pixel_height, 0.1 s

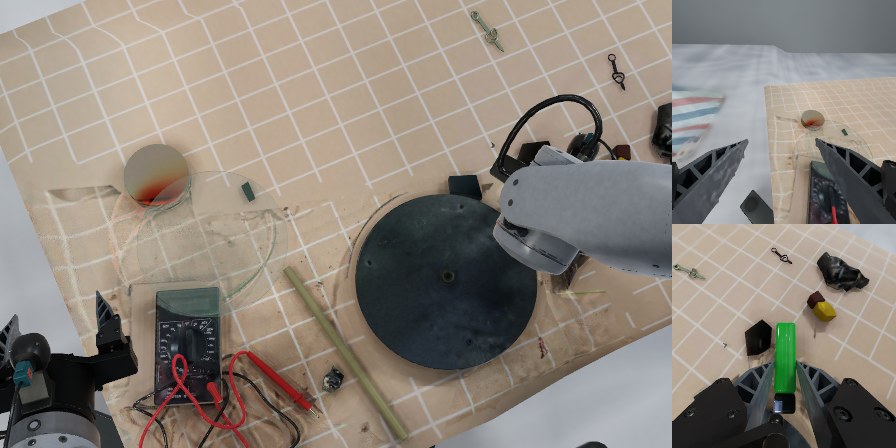R 249 1014 324, 24 91 35, 84 -1 -54, 23. L -264 879 157, -22 57 79, 96 -2 28, 78. Camera 1052, 0 96 27, 100 0 0

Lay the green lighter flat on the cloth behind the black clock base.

R541173075502500501477
